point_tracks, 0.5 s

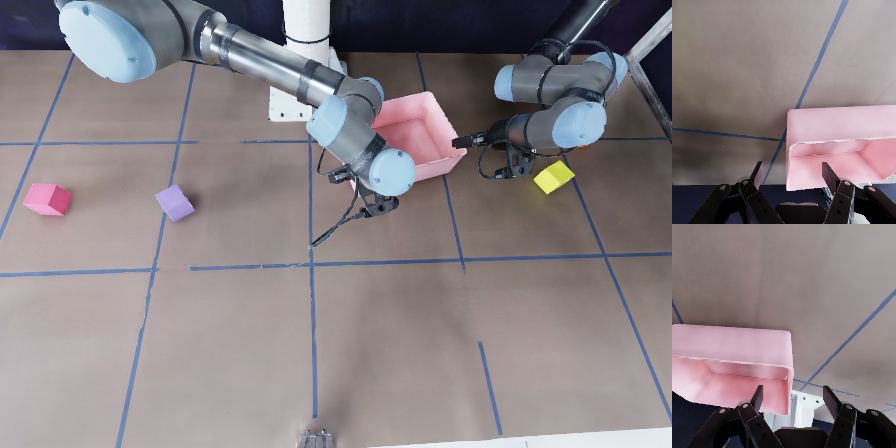R 46 -143 827, -16 -20 97, -95 31 -9, 88. L 352 -225 874, -30 -15 94, -94 24 -26, 88. Camera 807, 5 -42 -91
0: (365.7, 169.4, 0.711)
1: (373.9, 161.4, 0.832)
2: (334.2, 174.0, 0.822)
10: (501.7, 135.7, 0.761)
11: (449.9, 143.9, 0.860)
12: (483.1, 137.1, 0.888)

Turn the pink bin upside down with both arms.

0: (365.8, 171.0, 0.720)
1: (365.8, 165.6, 0.840)
2: (342.5, 172.9, 0.833)
10: (496.9, 137.2, 0.775)
11: (453.3, 143.7, 0.880)
12: (472.7, 139.7, 0.896)
